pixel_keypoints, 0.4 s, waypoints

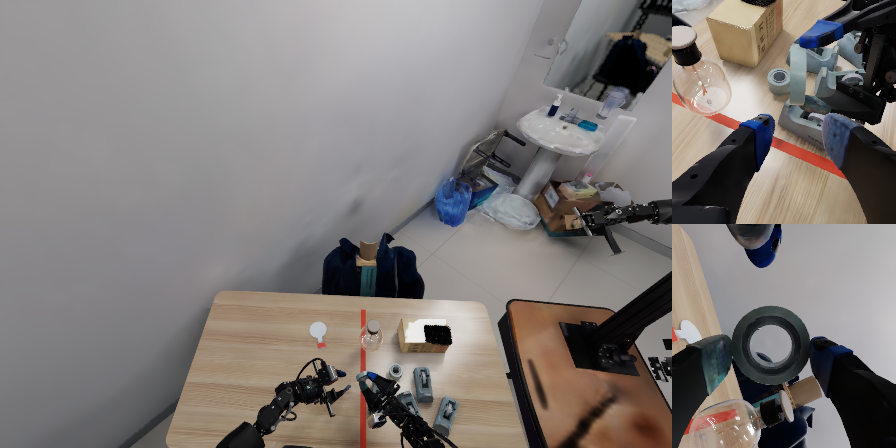R 91 490 1021, -72 -62 32, 40 -74 -54, 48. L 33 486 1000, 86 3 50, 36 67 -65, 32. Camera 1278, -1 -69 -73

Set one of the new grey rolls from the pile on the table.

R556775503525734488528728510 L476746500513744503509723497
